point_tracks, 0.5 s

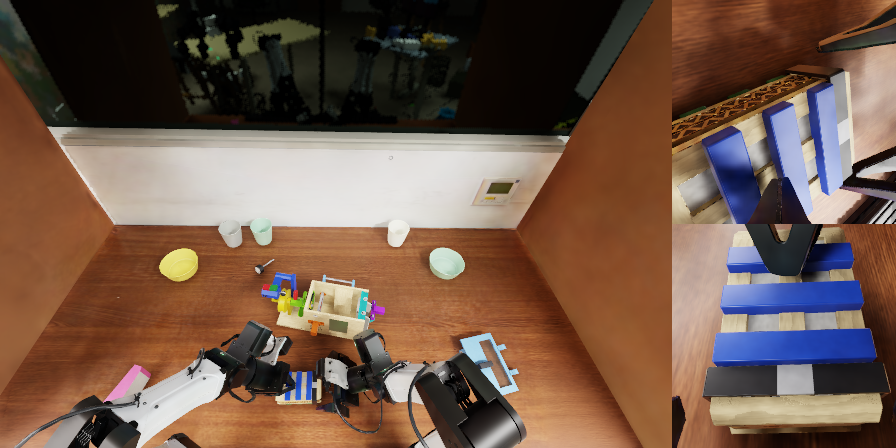R -37 421 778, -82 41 40, -1 -71 71, 93. L -112 404 757, 59 53 60, 80 -30 -52, 0. Camera 886, 3 -69 -73
0: (361.6, 377.8, 0.731)
1: (321.3, 412.7, 0.738)
2: (322.2, 364.7, 0.818)
10: (255.2, 374.0, 0.685)
11: (294.1, 385.1, 0.752)
12: (288.4, 385.2, 0.762)

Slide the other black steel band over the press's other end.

0: (384.8, 369.0, 0.694)
1: (338.0, 394.8, 0.720)
2: (347.1, 348.0, 0.798)
10: (248.6, 374.1, 0.656)
11: (294.5, 379.1, 0.726)
12: (275.7, 380.0, 0.754)
